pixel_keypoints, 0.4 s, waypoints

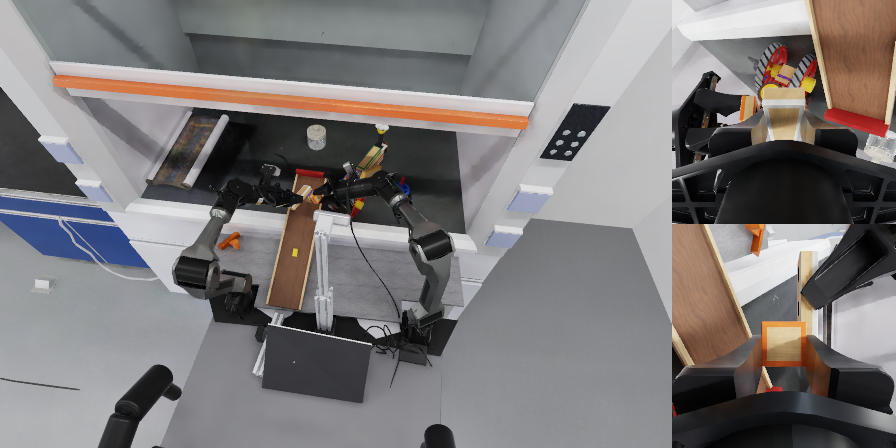R -52 -90 1181, -86 12 50, -45 -65 -62, 31. L -129 -83 1182, 72 2 69, -68 -20 71, 31. Camera 1108, 1 -58 -82

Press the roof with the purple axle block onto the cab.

R516449504487464499481453508 L428457500456461496464462505
